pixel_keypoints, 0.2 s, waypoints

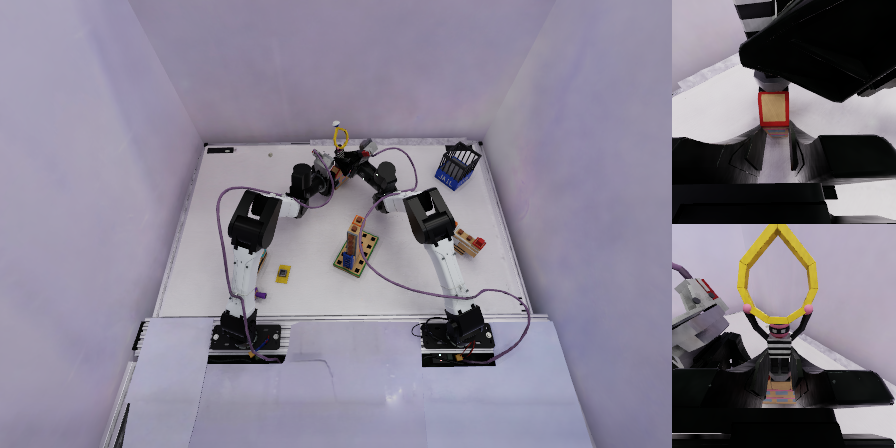R 12 -239 1088, -75 -65 10, 63 -67 39, 29. L -9 -167 1150, 63 -51 58, 76 55 -34, 31. Camera 953, -2 -51 -86

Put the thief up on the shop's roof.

R529431502496409497511389509 L476455501500437506496432497
